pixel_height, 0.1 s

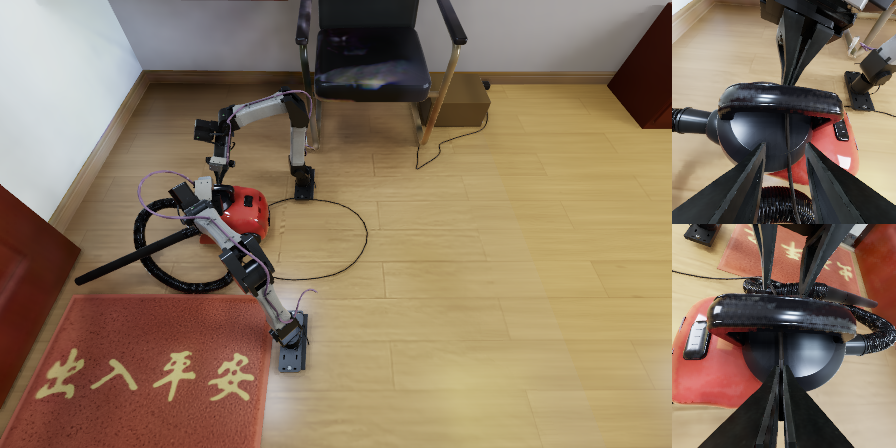R -435 918 830, -15 69 -71, -96 -28 -7, 3. L -430 903 727, -6 62 78, 99 -3 10, 39. Camera 1146, 0 82 57, 100 0 0

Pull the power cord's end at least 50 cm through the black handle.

R219176229503504506497 L208204299502501502510
